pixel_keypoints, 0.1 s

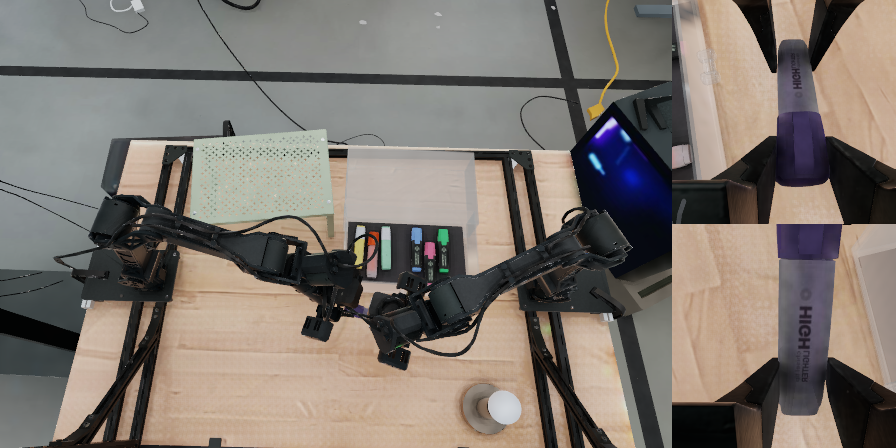R 105 203 907, -35 26 90, 31 -88 37, 24. L 31 170 892, 59 50 63, -32 86 -39, 26. Camera 1032, -1 -40 -91

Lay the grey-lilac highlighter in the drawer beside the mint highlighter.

R580641500548653505551639495 L479588500509647496519602505
